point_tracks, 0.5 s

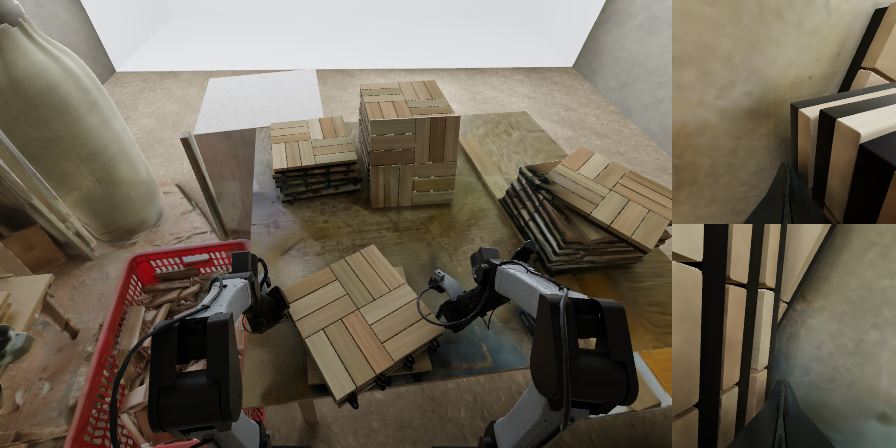R 252 245 817, -48 56 68, 73 -18 66, 0. L -133 235 837, 36 43 82, 79 -62 -2, 0. Camera 825, -1 -66 -75
0: (474.4, 303.3, 0.736)
1: (435.5, 324.2, 0.810)
2: (439.7, 321.1, 0.823)
10: (257.3, 305.5, 0.738)
11: (286.9, 314.0, 0.836)
12: (280.7, 318.8, 0.837)

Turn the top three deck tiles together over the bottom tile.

0: (482.5, 318.4, 0.713)
1: (438.7, 335.0, 0.788)
2: (443.6, 333.5, 0.800)
10: (277.9, 281.5, 0.775)
11: (307.6, 294.8, 0.865)
12: (301.4, 298.3, 0.869)
